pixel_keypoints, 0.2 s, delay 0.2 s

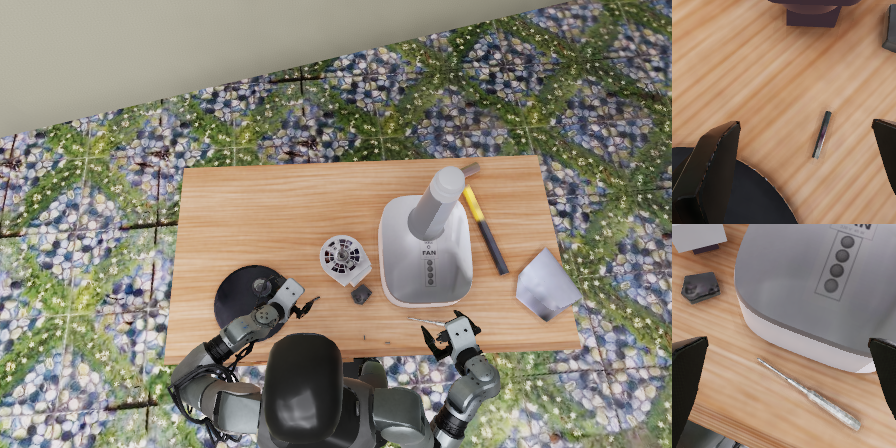R 248 232 964, -31 -49 81, 92 -37 13, 82. L -92 185 1080, 50 -26 83, 73 63 -24, 67. Camera 1169, -1 -34 -94

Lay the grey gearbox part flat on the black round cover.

R633703500 L480662516517639508489606507
